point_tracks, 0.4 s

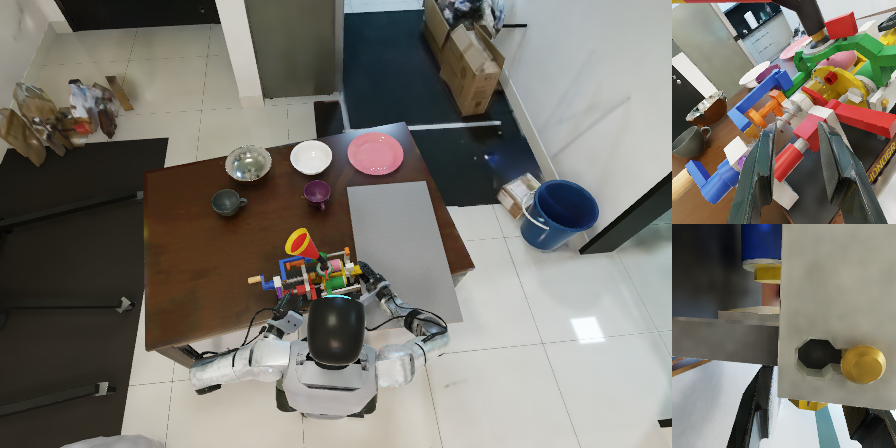R 80 141 1267, -57 -65 50, -3 -59 -81, 43. L -121 212 1159, 42 -77 48, 78 57 25, 30. Camera 1235, 0 -51 -86
0: (384.4, 295.1, 1.207)
1: (360.6, 272.4, 1.292)
2: (361.1, 262.6, 1.241)
10: (275.3, 332.3, 1.101)
11: (302.0, 300.0, 1.165)
12: (288.3, 291.0, 1.153)

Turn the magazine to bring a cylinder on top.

0: (384.2, 289.1, 1.184)
1: (360.8, 275.3, 1.286)
2: (359.8, 260.8, 1.248)
